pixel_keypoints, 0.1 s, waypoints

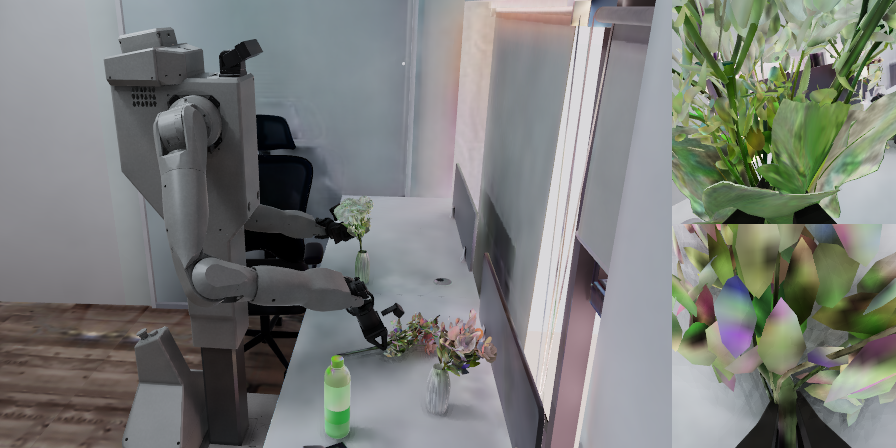R 141 368 1781, 43 82 38, 16 35 -92, 9. L 82 30 2170, 64 6 -76, -71 42 -56, 9. Camera 980, 0 -94 -34

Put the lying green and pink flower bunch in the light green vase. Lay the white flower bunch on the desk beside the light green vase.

R529629495544672493546678498 L498487491518491492521488489
